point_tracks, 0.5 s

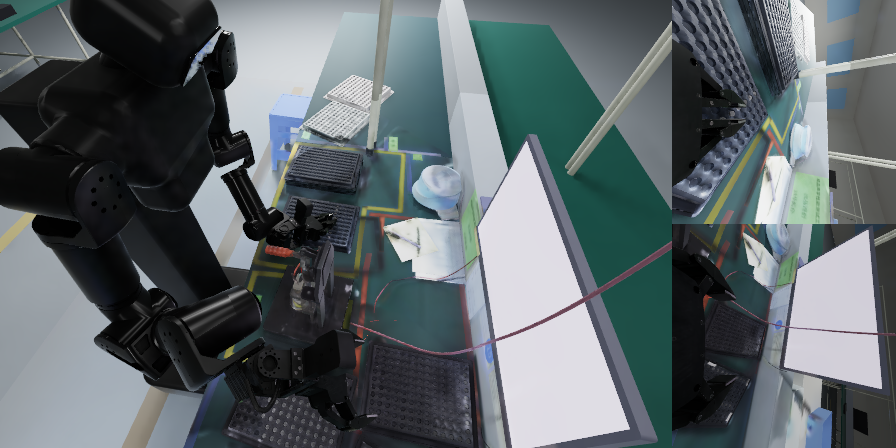R 62 267 555, 81 28 51, 11 79 -61, 107. L -15 -16 1148, 73 -29 62, 64 60 -47, 18. Camera 913, 1 -63 -78
0: (313.0, 376.0, 0.493)
1: (365.6, 341.2, 0.593)
2: (379.1, 420.9, 0.516)
10: (305.4, 229.7, 1.074)
11: (335.2, 222.8, 1.139)
12: (328.4, 216.5, 1.157)

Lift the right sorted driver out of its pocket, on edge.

10: (305.4, 230.0, 1.076)
11: (335.2, 223.2, 1.141)
12: (328.4, 216.8, 1.160)
